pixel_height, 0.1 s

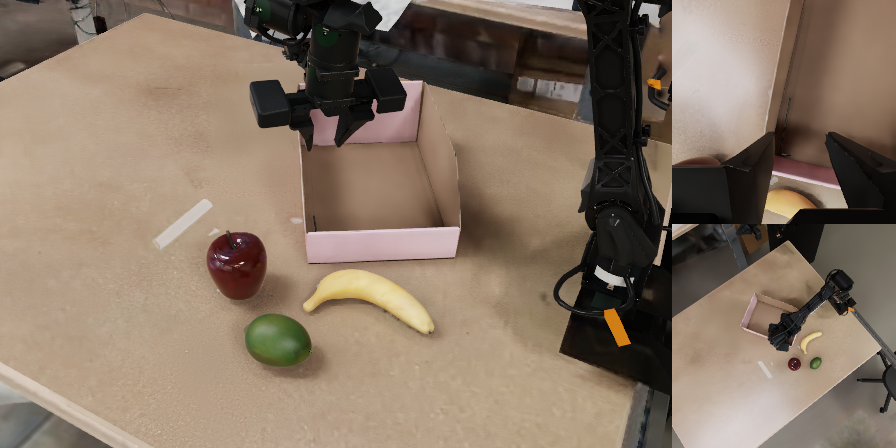R -9 458 743, -8 97 21, 96 1 30, 36. Camera 607, 1 63 78, 100 -2 0

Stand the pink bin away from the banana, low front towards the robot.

R316128159498509499499
